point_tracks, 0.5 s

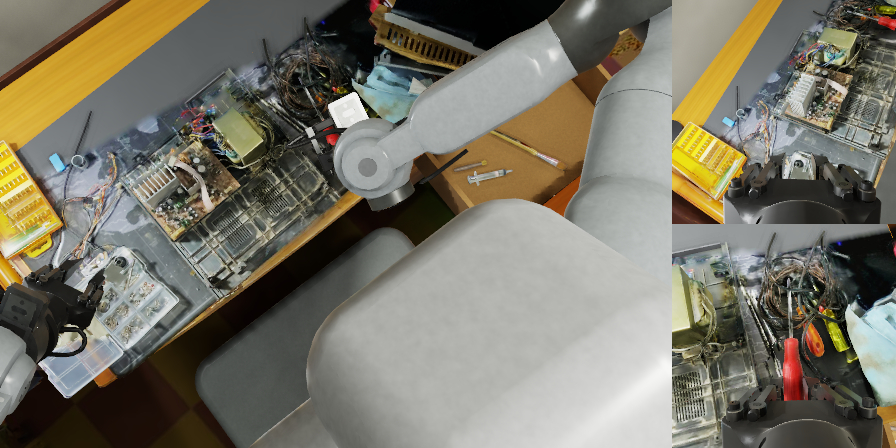R 4 -120 1264, -15 -13 98, 89 -46 7, 23. L -326 58 1071, 10 -34 93, 90 43 6, 31. Camera 1266, 0 -18 -98
0: (351.6, 150.4, 1.146)
1: (326.3, 153.4, 1.262)
2: (350.7, 140.9, 1.266)
10: (51.3, 308.0, 0.959)
11: (107.9, 276.2, 1.072)
12: (72.3, 259.9, 1.069)

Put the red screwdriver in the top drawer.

0: (353.8, 150.4, 1.130)
1: (334.3, 149.5, 1.247)
2: (345.8, 143.8, 1.248)
10: (51.5, 308.1, 0.959)
11: (108.2, 276.3, 1.072)
12: (72.3, 259.8, 1.069)
